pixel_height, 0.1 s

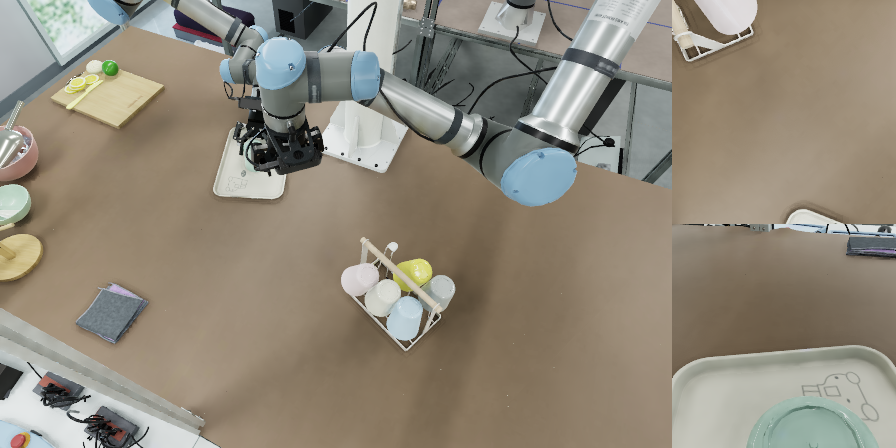R -263 988 906, -16 60 -79, -98 0 20, 88. L -104 688 602, -6 98 17, -94 0 -34, 88. Camera 1028, 0 83 55, 100 0 0

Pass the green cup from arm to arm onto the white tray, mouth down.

R254156044 L289168340500500500501
